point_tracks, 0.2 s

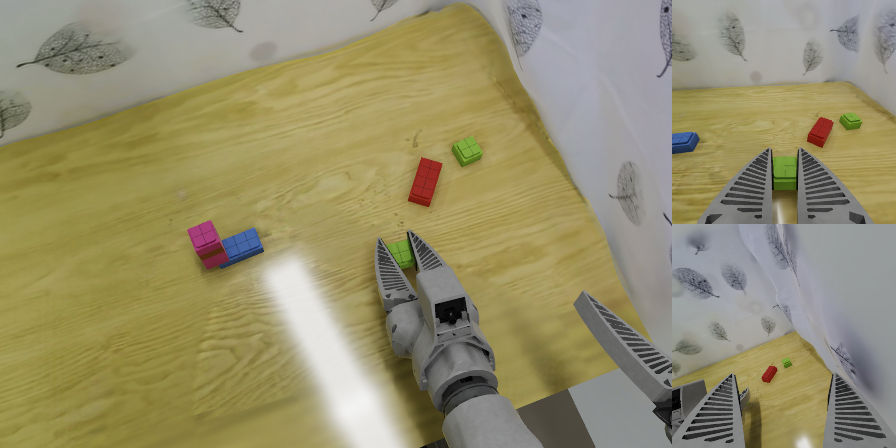R 299 74 626, -29 -68 68, 93 -4 36, 119. L 80 29 820, -22 -59 78, 97 -23 9, 32. Camera 831, 0 -36 -93
0: (722.1, 404.4, 0.544)
1: (581.7, 304.7, 0.601)
2: (688.4, 293.8, 0.651)
10: (427.6, 310.6, 0.727)
11: (416.4, 241.3, 0.822)
12: (378.1, 250.7, 0.818)

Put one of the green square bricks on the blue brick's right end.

10: (383.0, 299.7, 0.724)
11: (361.6, 234.7, 0.818)
12: (346.9, 239.0, 0.816)
